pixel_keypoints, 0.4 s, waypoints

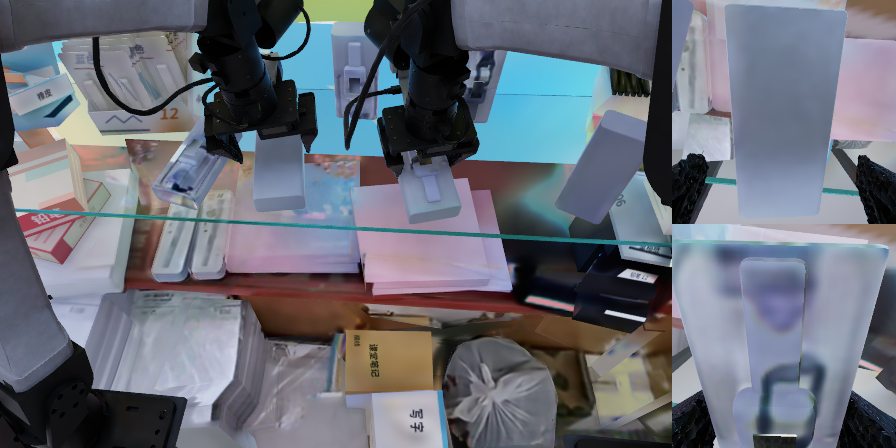R 116 -80 642, 7 46 89, 99 -16 1, 67. L -87 -103 646, 13 44 89, 99 -14 -7, 94. Camera 539, -5 -57 -82

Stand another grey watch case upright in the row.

R597317414556368453607358449 L411297500480378500395398500
